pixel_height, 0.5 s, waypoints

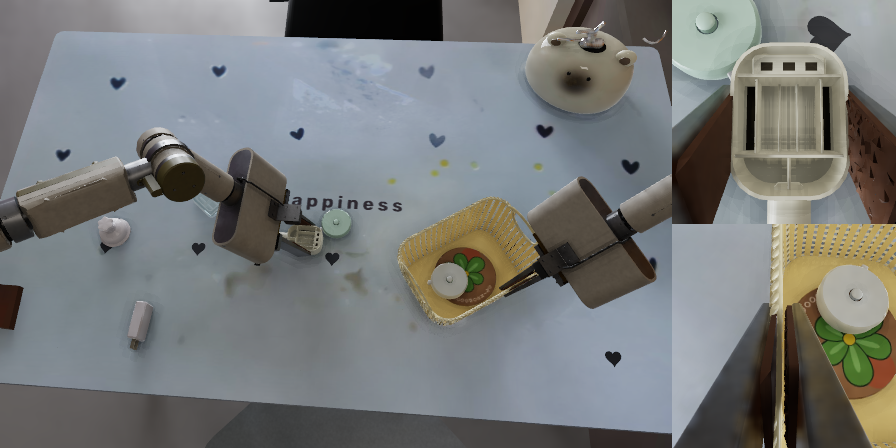R 214 763 220, -61 76 -23, -46 -11 88, 2. L -99 823 325, 50 86 -7, -13 0 -99, 41. Camera 849, -5 92 39, 100 5 0

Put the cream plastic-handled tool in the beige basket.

R513287085500500500498 L300228068500500500486
